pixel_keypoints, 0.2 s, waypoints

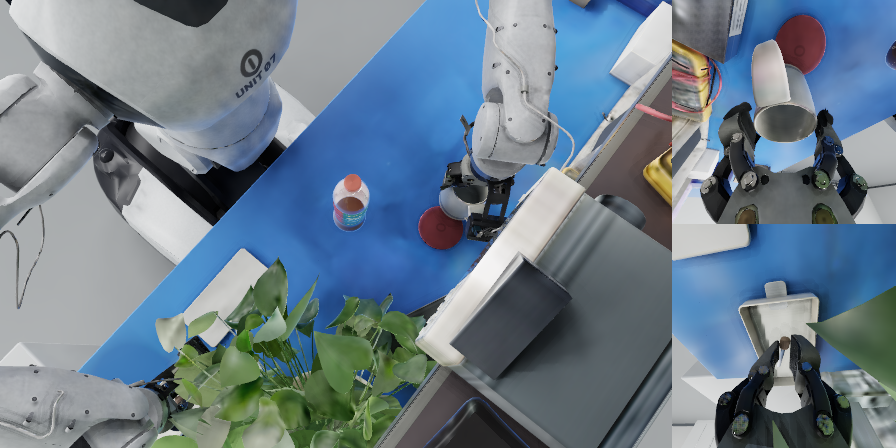R -283 315 966, 7 17 98, 68 72 -17, 13. L 244 -67 980, -1 24 97, -99 -12 2, 81. Camera 1050, 0 -23 -97

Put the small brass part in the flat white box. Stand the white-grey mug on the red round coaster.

R316780511340756508346769511 L638439497601456501642484495
